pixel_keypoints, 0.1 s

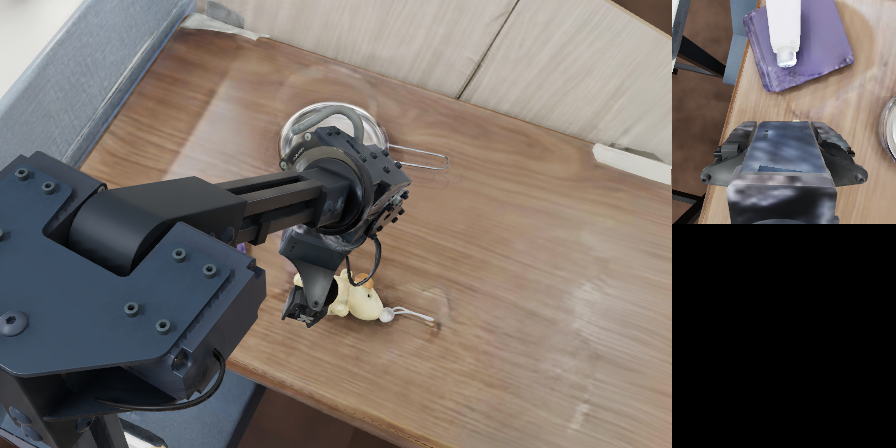R -25 46 628, -33 46 82, 16 -83 53, 55. Camera 617, 0 -51 -86

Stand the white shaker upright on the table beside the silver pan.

R507463477427624470445498475
